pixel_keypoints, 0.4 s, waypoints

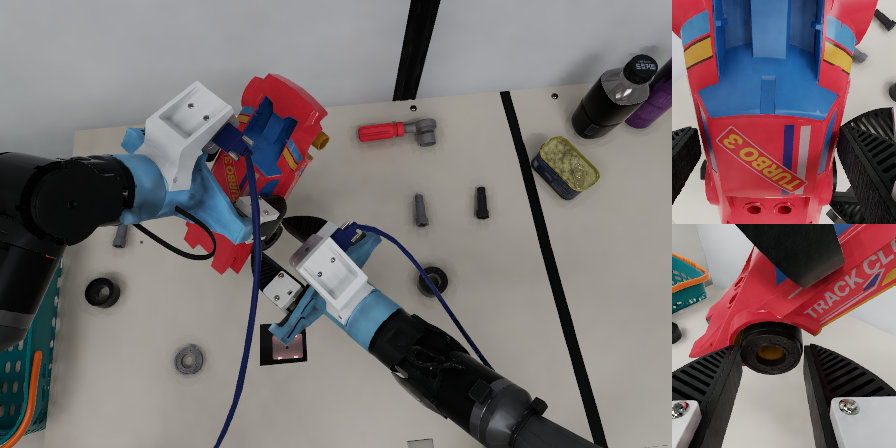R -74 24 586, -70 -48 53, 67 -71 24, 42. L -111 -53 545, 39 -14 91, 76 61 -23, 93. Camera 723, -1 -33 -94

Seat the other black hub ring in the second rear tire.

R508605502421558498461495504 L332443500428461509383405492
